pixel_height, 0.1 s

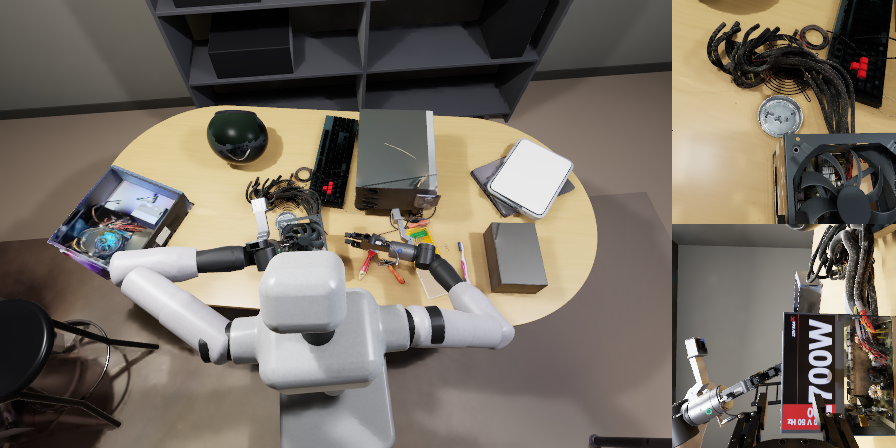R 16 1181 547, -97 -1 23, -1 100 0, 43. L -210 1169 526, 4 87 50, 97 -14 17, 9. Camera 1332, -2 89 45, 100 2 0

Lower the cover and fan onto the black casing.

R349239151500500500501 L282246150499500500491
